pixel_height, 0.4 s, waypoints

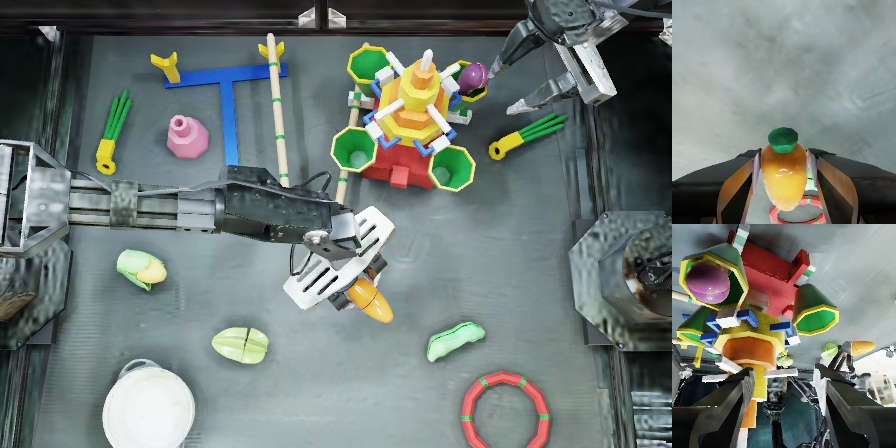R 214 692 357, -66 71 -25, 34 -1 -94, 44. L 35 820 126, 24 96 -18, 73 -6 68, 33. Camera 908, 0 97 26, 100 0 0

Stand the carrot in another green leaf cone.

R506203211499478451499 L349223145512546476467
